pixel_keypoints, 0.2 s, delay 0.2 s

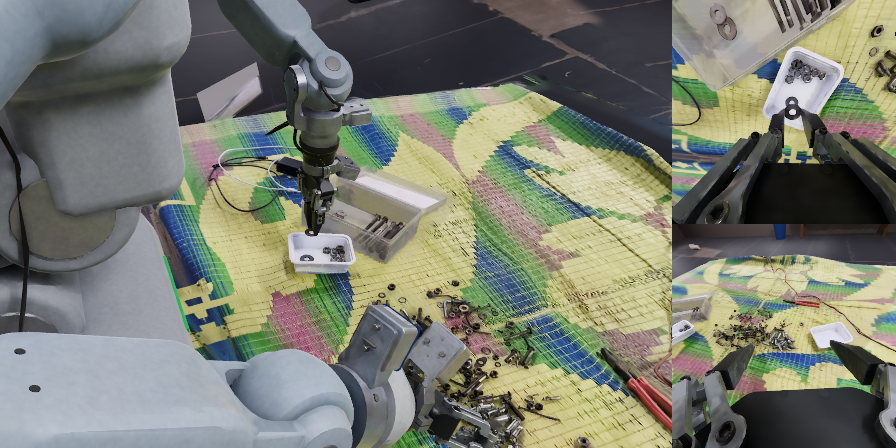R 144 190 717, 61 16 77, 65 46 -61, 101. L -43 6 1212, -8 81 58, 47 55 -69, 22. Camera 809, 0 -81 -59

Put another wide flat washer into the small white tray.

L479428496480518497471503494
